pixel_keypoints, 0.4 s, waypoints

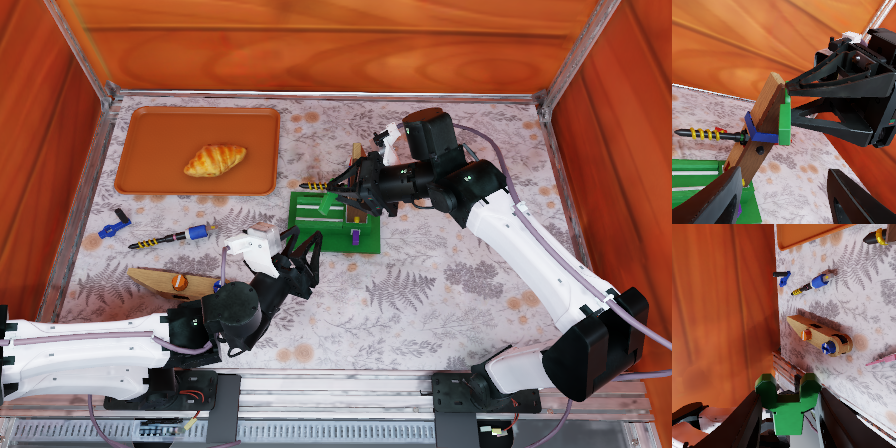R 4 -55 788, -86 8 50, 48 45 75, 31. L -49 19 755, 49 -74 46, 79 16 -59, 44. Camera 957, 3 -48 -88

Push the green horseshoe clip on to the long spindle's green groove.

R569438500499446515505455486 L439582523494499527466492521
